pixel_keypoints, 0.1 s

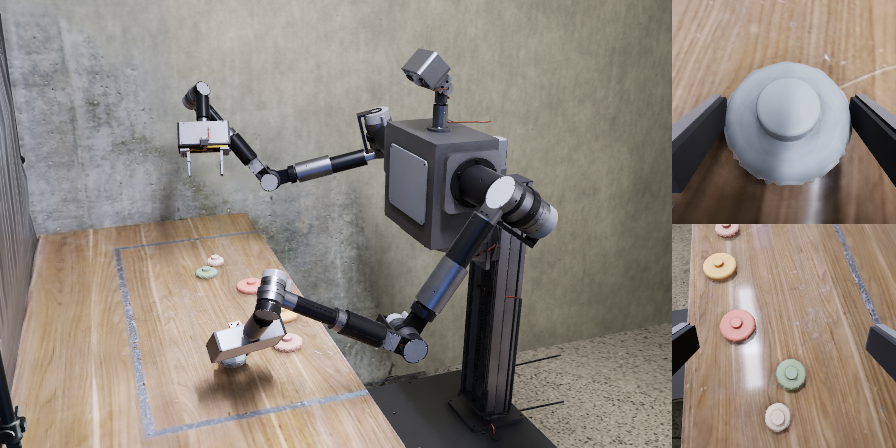R -379 -152 1973, 12 90 -41, -99 6 -16, 82. L -235 302 1553, -35 46 82, 87 -17 47, 60. Base. Head 0 46. Camera 849, 0 -94 -34

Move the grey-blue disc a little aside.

R369371500389421500353424500 L411673501406694494391701507 B500500500 E500500
